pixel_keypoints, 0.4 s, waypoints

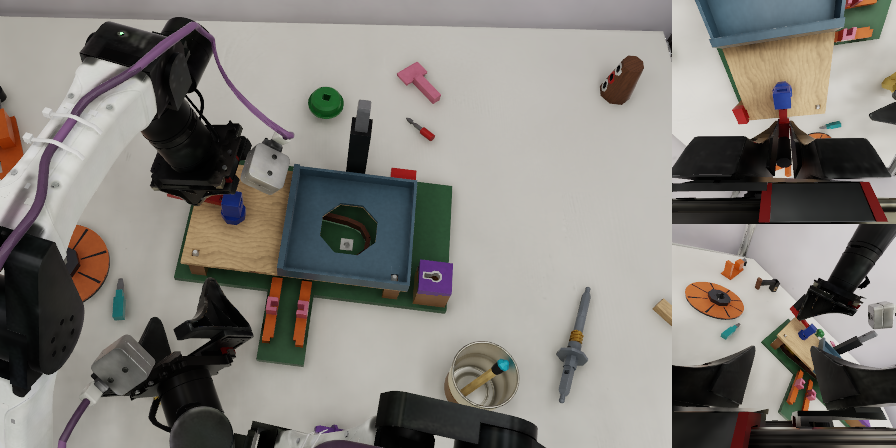R -179 96 792, -40 -83 38, 77 -53 -35, 90. L -168 -40 857, 28 48 83, -21 88 -43, 17. Camera 863, 4 -44 -90

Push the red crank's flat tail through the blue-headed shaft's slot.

R379771500312660501381589499 L314370502362464506366443497
